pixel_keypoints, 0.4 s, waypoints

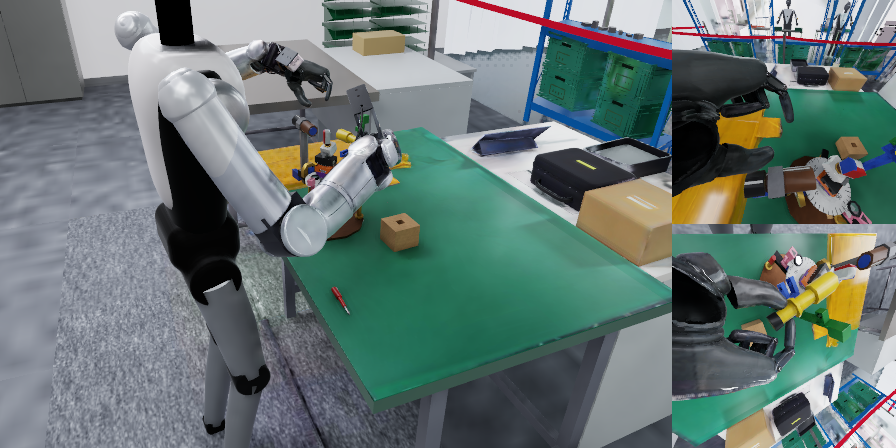R 60 -192 1291, -52 9 85, 80 -31 52, 14, tips 63 135 58, 40 128 140, 26 100 68, 2 107 72, -20 113 68. L -50 -340 1477, 26 97 -4, -93 26 28, 40, tips 54 -121 96, 5 -136 149, -8 -97 68, -29 -99 69, -49 -97 67. Camera 768, 0 -86 -51

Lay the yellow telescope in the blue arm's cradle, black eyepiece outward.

R555363500522382502529379497t500500500i500500500m500500500r500500500 L485257465485328477507317466t500500500i500501500l500500500
